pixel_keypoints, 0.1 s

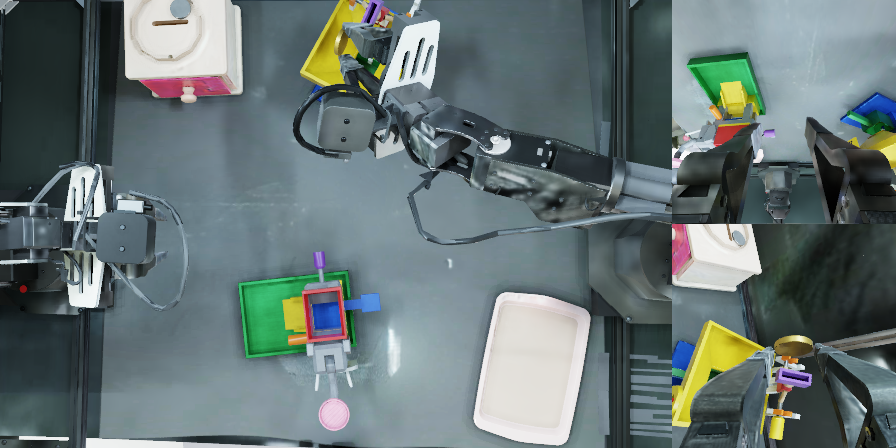R 15 -198 593, -58 -63 51, 14 -70 -70, 29. L -219 15 660, 51 3 86, 0 -100 4, 36. Camera 876, -3 -5 -100

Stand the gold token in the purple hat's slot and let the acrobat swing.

R597307516521230486527206523 L232516500324481500323555500
